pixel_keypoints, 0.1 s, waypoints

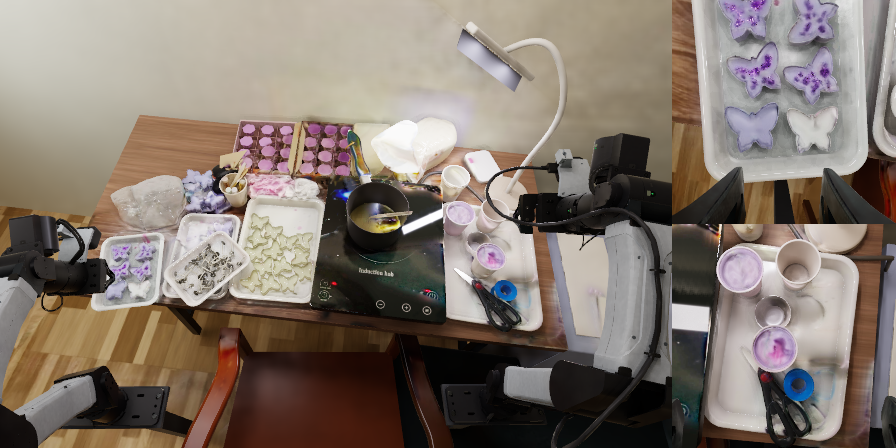R 387 -12 743, -2 6 100, 100 2 2, 98. L -499 115 846, 0 16 99, 100 -8 1, 39. Camera 916, 3 -53 -85

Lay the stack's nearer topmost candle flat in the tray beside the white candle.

R747481500675489500737491500 L223561483275565486250567485
